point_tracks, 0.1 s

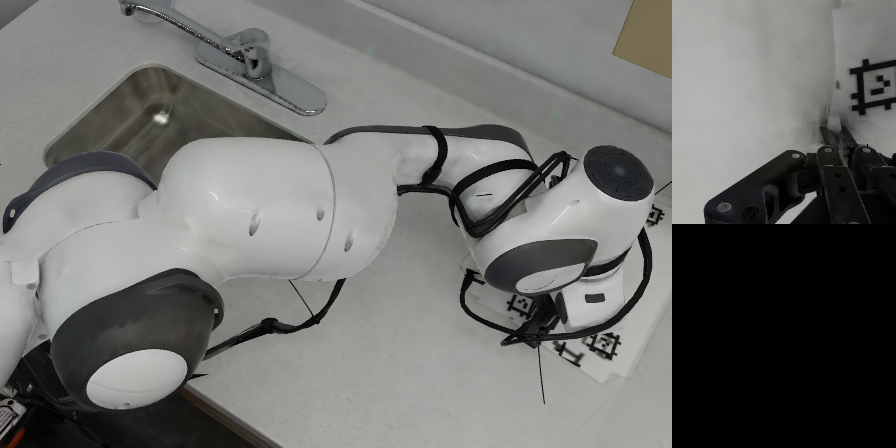R 263 140 1002, -1 55 83, 63 -65 43, 9. Camera 926, 0 -55 -83
0: (561.4, 287.5, 0.902)
1: (532.6, 339.8, 0.996)
2: (543.9, 324.3, 1.009)

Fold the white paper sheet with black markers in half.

0: (556.4, 289.7, 0.882)
1: (531.3, 342.1, 0.977)
2: (539.4, 330.9, 0.985)
